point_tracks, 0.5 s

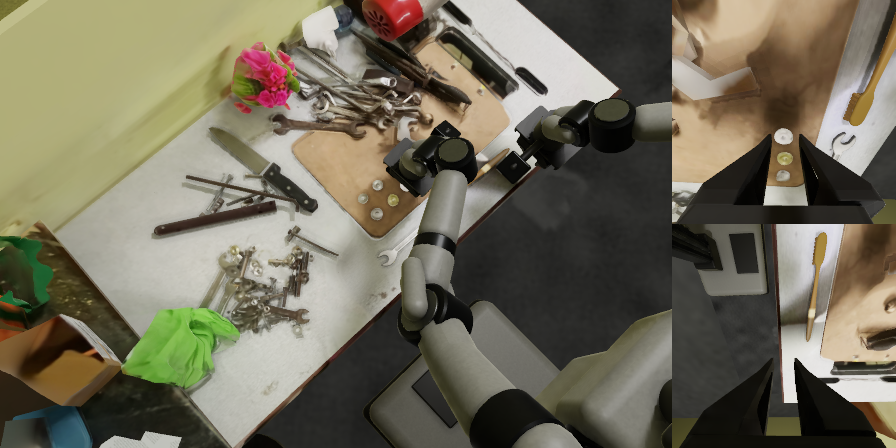R 364 -125 1197, 0 27 96, -66 -72 21, 24. L 145 -83 1288, 0 27 96, 72 67 -19, 34. Camera 1238, 0 -28 -96
0: (555.2, 128.7, 1.082)
1: (542.8, 164.3, 1.193)
2: (525.4, 147.4, 1.202)
10: (416.2, 159.8, 1.172)
11: (419.4, 191.0, 1.283)
12: (399.3, 173.1, 1.293)

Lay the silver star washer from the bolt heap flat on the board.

0: (555.2, 128.8, 1.082)
1: (543.0, 164.5, 1.193)
2: (525.4, 147.4, 1.202)
10: (409.9, 178.5, 1.119)
11: (413.2, 209.7, 1.229)
12: (392.5, 191.2, 1.240)
